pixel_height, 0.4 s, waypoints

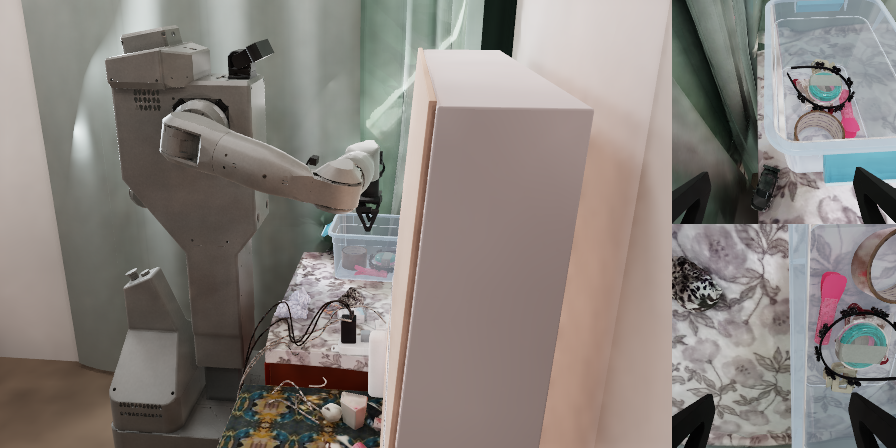R 102 662 1825, 0 100 0, 18 0 98, 80. L -46 647 2055, 83 53 -16, -20 1 -98, 89. Camera 873, 0 34 94, 100 0 0

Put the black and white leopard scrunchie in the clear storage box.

R358243177500478499502 L323195227500500500499
